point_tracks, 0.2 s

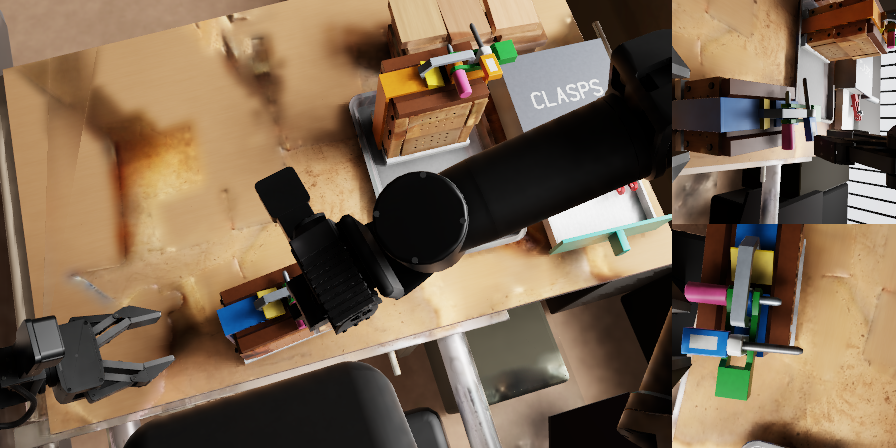R -9 97 784, -3 27 96, 87 -46 16, 30. L -220 143 791, 80 -15 58, 36 89 -29, 50. Camera 932, 0 -31 -95
0: (330.9, 286.7, 0.668)
1: (310.3, 314.1, 0.780)
2: (346.4, 294.3, 0.788)
10: (52.7, 367.5, 0.722)
11: (164.6, 367.8, 0.781)
12: (148.3, 314.2, 0.801)

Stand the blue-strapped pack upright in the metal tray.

0: (326.3, 282.8, 0.666)
1: (296.4, 323.3, 0.772)
2: (347.9, 278.3, 0.790)
10: (52.2, 368.0, 0.722)
11: (164.3, 368.2, 0.781)
12: (147.9, 314.5, 0.801)
